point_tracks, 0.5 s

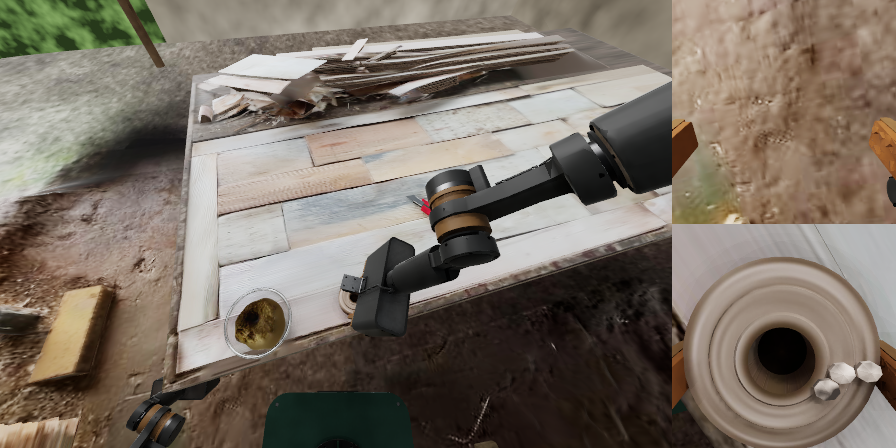R 44 150 462, -32 44 84, 28 -80 52, 67. L -432 490 760, -4 28 96, 100 2 4, 72. Base. Camera 496, 0 -55 -84
0: (387.8, 285.6, 0.361)
1: (352.4, 320.3, 0.439)
2: (362.4, 278.1, 0.485)
10: (184.8, 385.7, 0.645)
11: (220.3, 371.2, 0.762)
12: (192.1, 371.3, 0.758)
base: (0.000, 0.000, 0.000)

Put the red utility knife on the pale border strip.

0: (390.1, 285.6, 0.362)
1: (354.2, 321.4, 0.439)
2: (364.6, 277.0, 0.487)
10: (184.8, 385.6, 0.645)
11: (220.4, 371.1, 0.762)
12: (192.2, 371.3, 0.759)
base: (0.000, 0.000, -0.001)
